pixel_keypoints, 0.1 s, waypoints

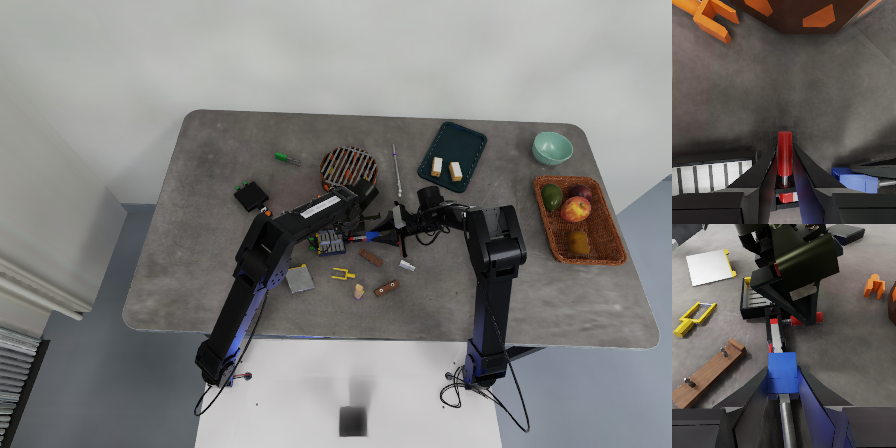R 113 34 1089, -87 28 39, -3 -84 54, 24. L 39 10 1095, 6 21 98, 99 -13 -3, 10. Camera 979, 2 -49 -87

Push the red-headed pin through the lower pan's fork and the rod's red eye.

R578499501539519508539511496 L513492500520506499512507499
